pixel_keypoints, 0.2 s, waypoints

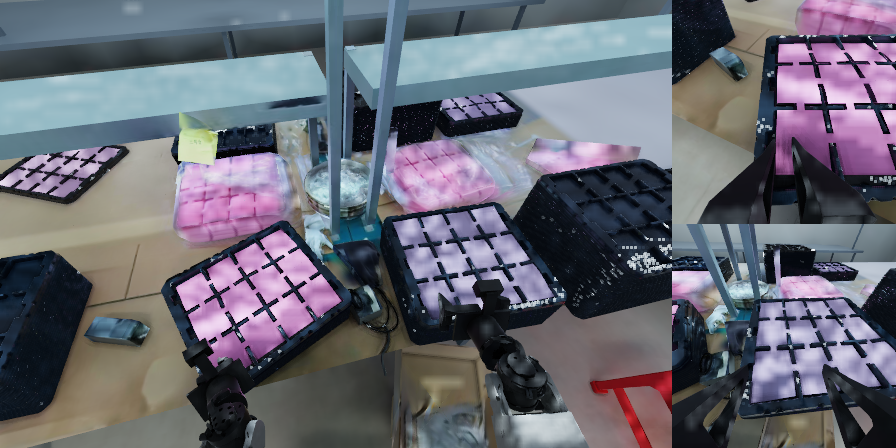R 275 158 661, -5 -43 90, 100 -8 2, 89. L -253 301 637, -48 -7 88, 79 -47 39, 19. Base. Head 0 50. Camera 809, 0 -65 -76

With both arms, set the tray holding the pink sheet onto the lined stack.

R632650526584599523628590527 L387759485389700490368721485 B500500500
